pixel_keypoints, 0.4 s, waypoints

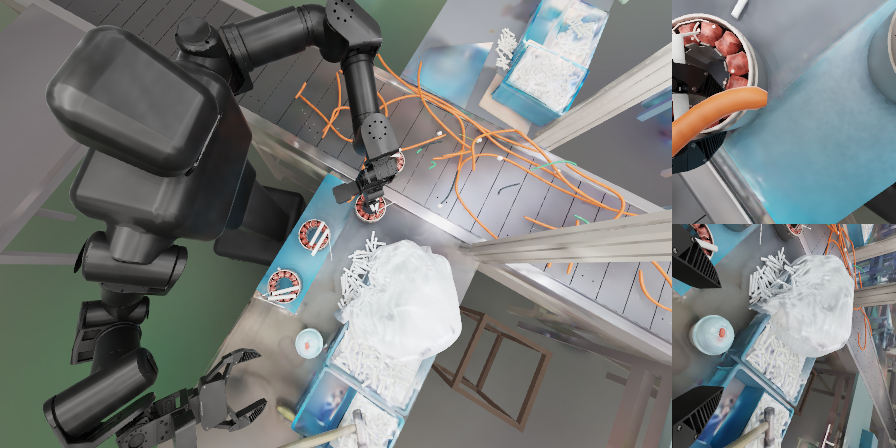R -160 358 537, 82 -4 58, 18 97 -19, 94. L 109 -93 830, -1 18 98, -36 -92 16, 29. Camera 825, 0 -18 -98

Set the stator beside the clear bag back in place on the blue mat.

L535443473530457474532464479
